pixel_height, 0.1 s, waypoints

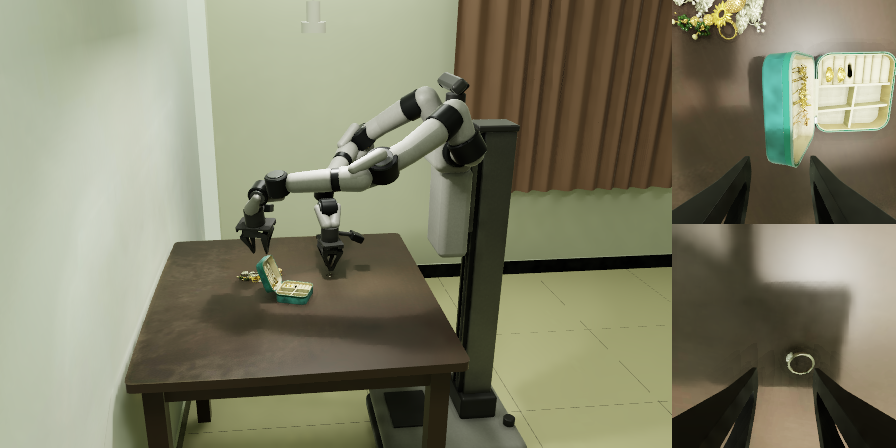R -20 799 1800, -1 100 2, 27 2 -96, 35. L -219 677 1636, 8 98 19, 97 -4 -22, 37. Camera 831, 0 34 94, 100 0 0

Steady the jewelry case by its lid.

R330265033499500499499 L260249156500500501501
